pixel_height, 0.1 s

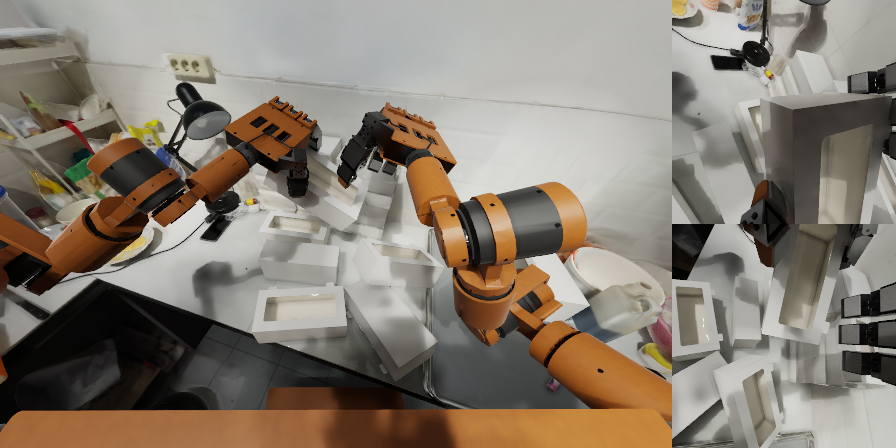R 49 278 437, -50 87 -5, -69 -43 -58, 89, tips -130 -40 142, -194 -141 127, -170 -171 125, -146 -198 111. L -107 326 504, -21 97 9, -35 -16 92, 96, tips -129 42 142, -197 162 116, -167 187 118, -136 209 108. Base. Head 0 45. Camera 708, 0 70 72, 100 0 0

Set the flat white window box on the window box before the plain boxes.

R357177430500500500499t500500500i501500500r500500500 L294179380499500499499t501501500i499501500m499501500r500500500 B500500500
